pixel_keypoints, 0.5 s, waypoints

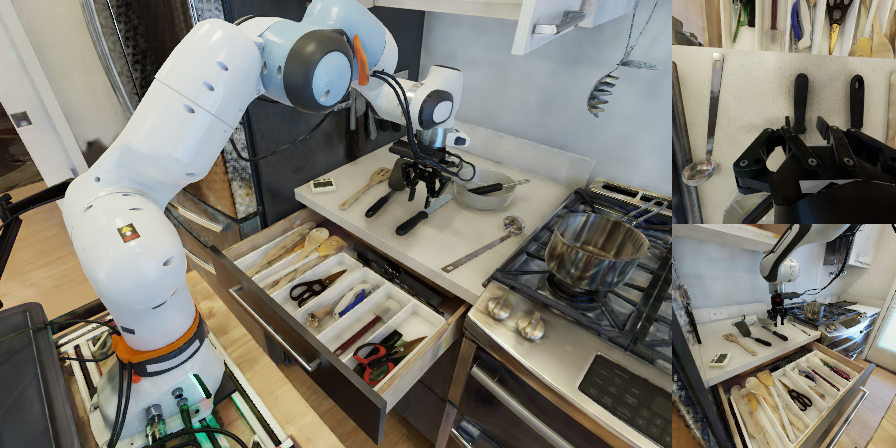R 230 -63 1040, -7 85 52, -73 -40 56, 48. Camera 652, -3 -80 -60

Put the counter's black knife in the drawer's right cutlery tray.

R590410515591476515573464511
